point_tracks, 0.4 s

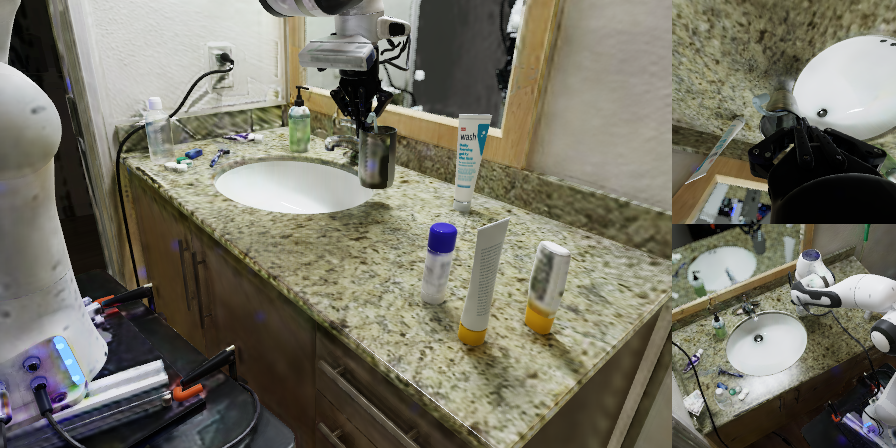R 54 -184 914, 9 84 53, -83 -23 50, 8. Camera 377, 2 -90 -43
0: (359.3, 70.7, 0.850)
1: (368.9, 133.0, 0.907)
2: (356.9, 131.1, 0.921)

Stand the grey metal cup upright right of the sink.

0: (408.0, 85.8, 0.802)
1: (412.4, 149.7, 0.864)
2: (402.8, 147.9, 0.874)
